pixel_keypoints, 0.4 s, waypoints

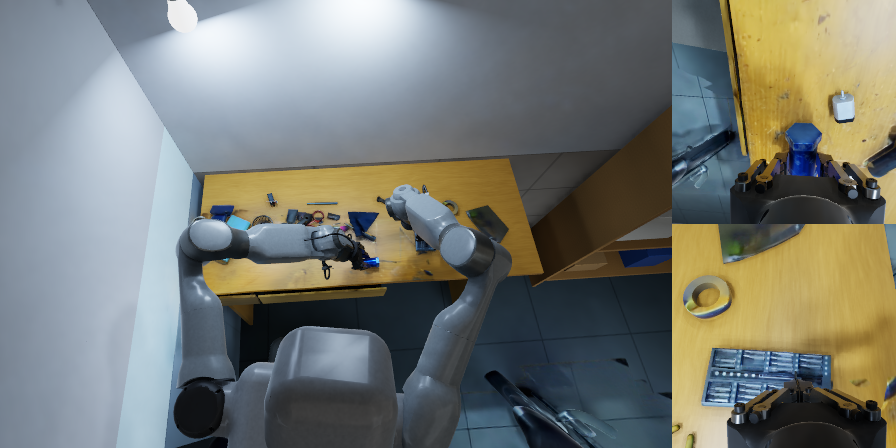R 318 51 1367, 37 36 86, 10 90 -42, 3. L 116 135 1335, 49 31 82, -12 -90 41, 32. Camera 1289, 0 -42 -91

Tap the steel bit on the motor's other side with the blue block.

R582504500588514502589529498 L517545500532543502535571497
